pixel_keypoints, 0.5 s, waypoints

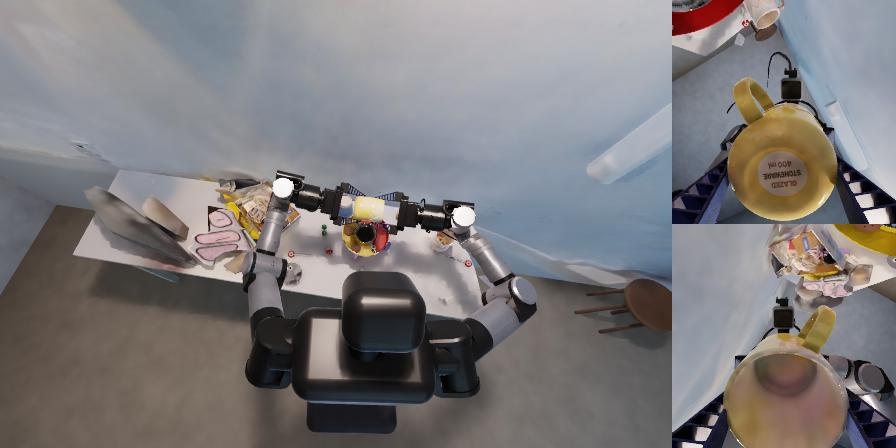R 138 -48 1009, -93 -16 33, -14 99 10, 83. L 90 -55 1011, 96 19 19, 20 -98 -6, 84. Camera 1270, -1 -40 -92

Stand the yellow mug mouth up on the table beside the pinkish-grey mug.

R573487500540467502538493498 L493467500529451499521502501
